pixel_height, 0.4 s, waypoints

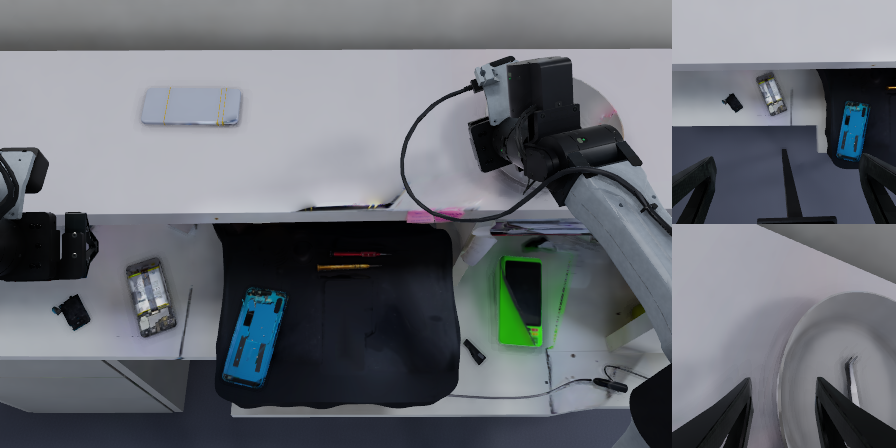R 245 605 498, -1 69 73, 93 -25 25, 45. L -313 542 268, 2 89 45, 100 -3 2, 98. Camera 856, 2 87 49, 100 -3 0

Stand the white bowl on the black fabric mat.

R488130227498500501499
